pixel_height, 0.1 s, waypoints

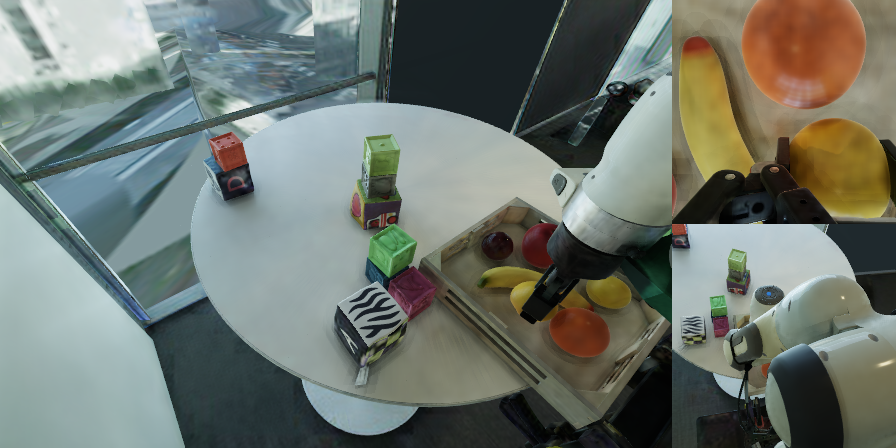R 305 442 252, 1 100 -1, -75 0 -66, 54. Camera 505, -1 72 69, 100 1 0

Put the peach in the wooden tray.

R525307045501503501461
